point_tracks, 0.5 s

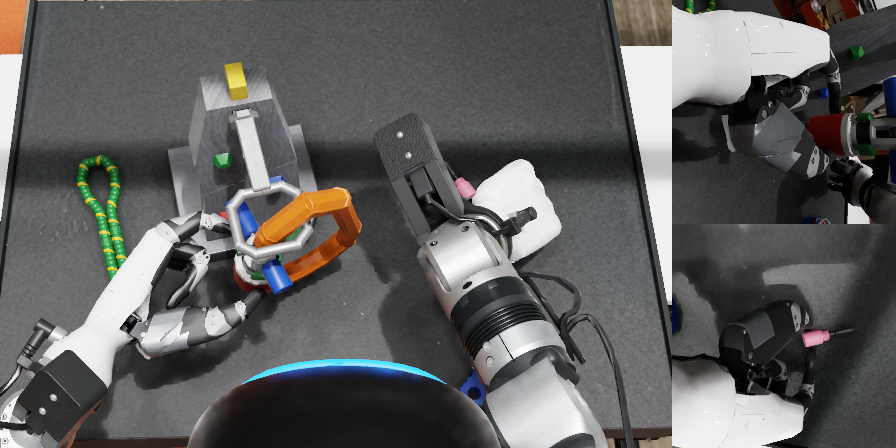R 135 -31 958, -28 -9 95, 87 -43 22, 25, tips 5 81 182, -5 123 179, -14 82 116, -32 84 115, -51 89 116. L -68 35 768, 98 -16 7, 18 95 -27, 36, tips -3 -72 184, -12 -126 180, -21 -81 116, -38 -83 114, -56 -87 113. Camera 861, 3 -42 -91
0: (526.2, 201.4, 0.844)
1: (450.6, 203.1, 0.953)
2: (488.5, 184.1, 0.963)
3: (0.005, 0.081, 0.182)
4: (-0.005, 0.123, 0.179)
5: (-0.014, 0.082, 0.116)
6: (-0.032, 0.084, 0.115)
7: (-0.051, 0.089, 0.116)
10: (103.1, 292.2, 0.759)
11: (257.1, 300.7, 0.760)
12: (246.4, 234.3, 0.775)
13: (-0.003, -0.072, 0.184)
14: (-0.012, -0.126, 0.180)
15: (-0.021, -0.081, 0.116)
16: (-0.038, -0.083, 0.114)
17: (-0.056, -0.087, 0.113)

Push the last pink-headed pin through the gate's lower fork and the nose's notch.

0: (525.5, 201.6, 0.846)
1: (456.3, 199.6, 0.957)
2: (479.0, 188.1, 0.963)
3: (0.005, 0.086, 0.180)
4: (-0.005, 0.117, 0.177)
10: (103.4, 292.3, 0.759)
11: (253.9, 279.2, 0.765)
12: (250.1, 255.5, 0.770)
13: (-0.003, -0.071, 0.184)
14: (-0.012, -0.125, 0.180)
